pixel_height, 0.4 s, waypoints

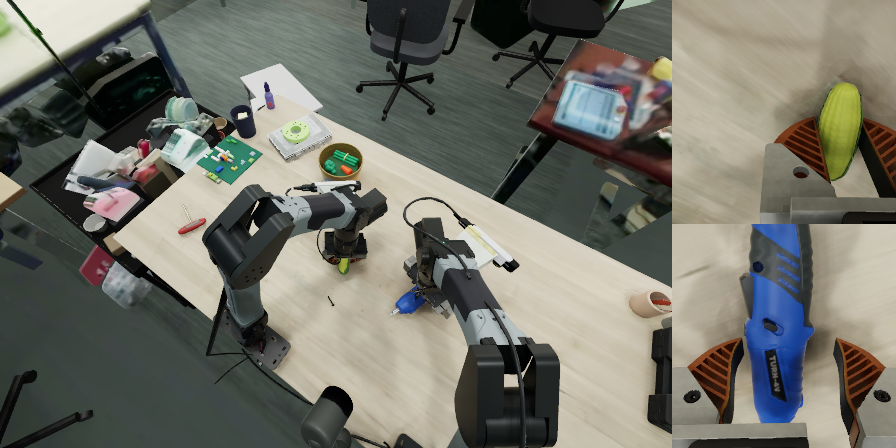R 226 772 234, 17 98 5, 57 -6 -82, 80. L 16 790 331, -3 100 -3, 100 3 4, 33. Camera 807, 0 87 49, 100 0 0

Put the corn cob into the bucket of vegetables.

R446264193523469496501 L346220109508473486467
